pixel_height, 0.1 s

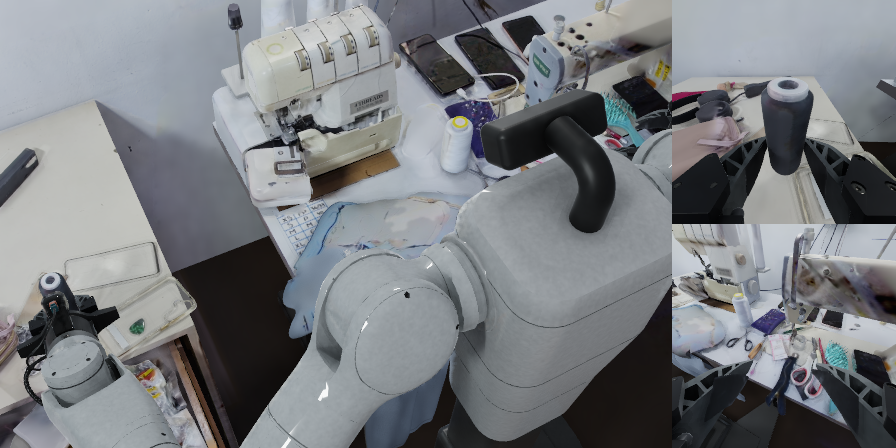R 484 1046 916, -60 57 56, 67 -1 74, 79. L -430 1146 658, -38 50 78, 90 0 45, 40. Camera 1178, 0 81 58, 100 0 0

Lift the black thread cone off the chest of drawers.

L088300044500511500461
